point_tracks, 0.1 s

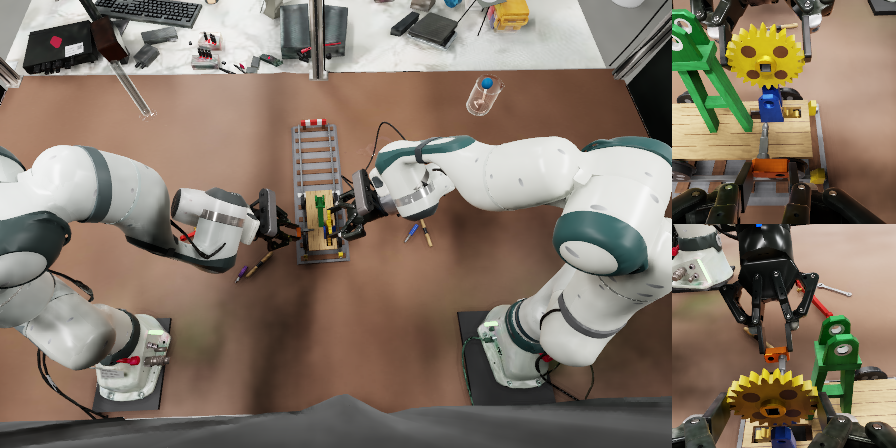R -14 -2 1070, -81 33 48, -8 -88 47, 75. L -120 25 1095, 69 21 70, 9 93 -37, 33. Camera 1117, 2 -41 -91
0: (367.5, 208.3, 1.013)
1: (332.5, 238.5, 1.047)
2: (329.9, 208.9, 1.092)
10: (260.0, 223.9, 1.012)
11: (294.8, 241.3, 1.085)
12: (293.9, 224.1, 1.105)

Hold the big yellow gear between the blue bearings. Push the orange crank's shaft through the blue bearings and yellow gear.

0: (367.5, 208.3, 1.012)
1: (331.9, 232.1, 1.056)
2: (330.4, 214.8, 1.083)
10: (263.8, 224.4, 1.013)
11: (298.3, 236.2, 1.092)
12: (297.9, 229.7, 1.100)
